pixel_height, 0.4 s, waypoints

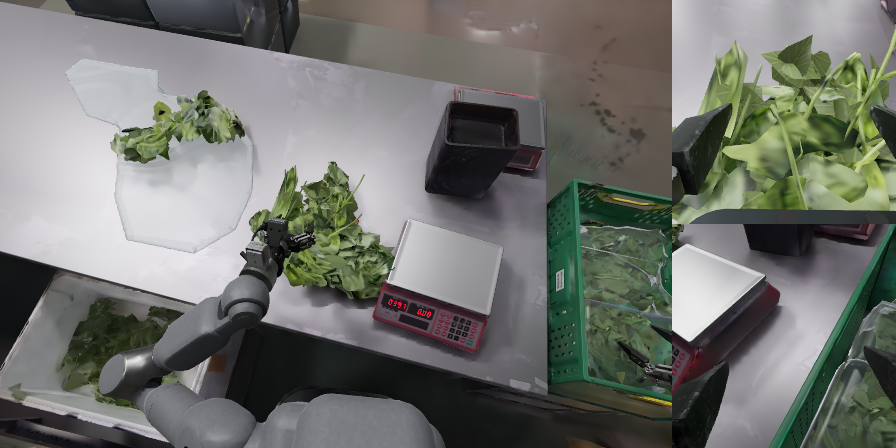R 634 788 122, -31 59 74, 93 2 37, 88. L -103 852 430, 26 43 86, 96 -9 -25, 88. Camera 1076, 0 90 44, 100 0 0

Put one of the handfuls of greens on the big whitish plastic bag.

L315214211488495498500
